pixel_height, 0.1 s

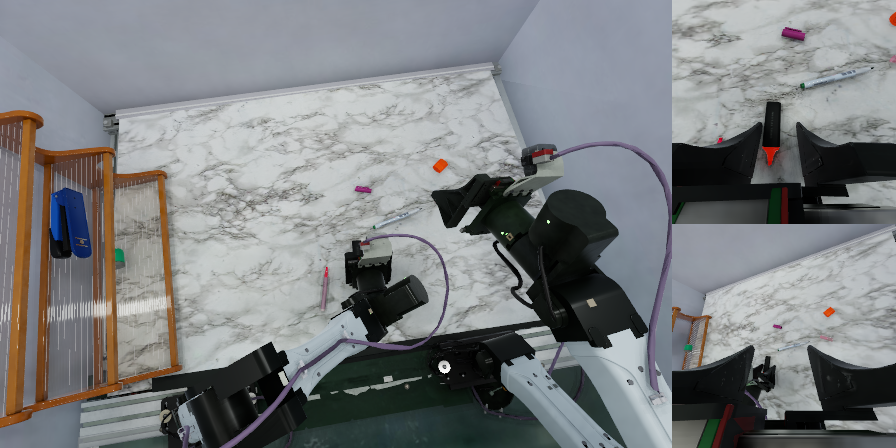R 212 520 200, -33 41 85, 91 36 18, 85. L 61 747 130, -11 49 86, 99 1 12, 53. Camera 766, 0 96 27, 100 0 0

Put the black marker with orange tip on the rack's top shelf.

R457194246 L362256017499500501499
